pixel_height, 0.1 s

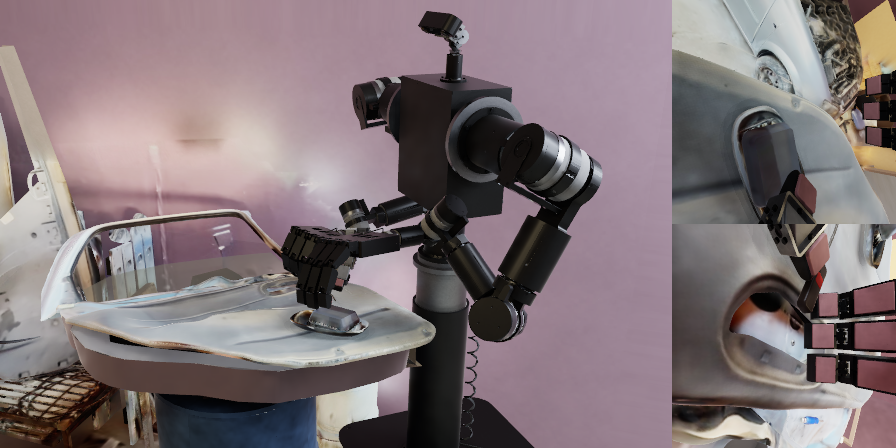R -64 821 1789, 19 25 -95, -98 3 -19, 22, tips -22 93 160, -35 120 149, -40 133 119, -38 152 94. L -1 717 1499, -89 44 14, 11 -10 99, 103, tips -29 -95 162, 25 -206 205, 17 -229 179, 17 -247 147. Camera 999, 0 34 94, 100 0 0

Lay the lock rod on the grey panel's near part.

R319285177503499499499t499500500i500500500m500500500r500500500 L336292282500500500499t500500499i500500500m500500500r500500500
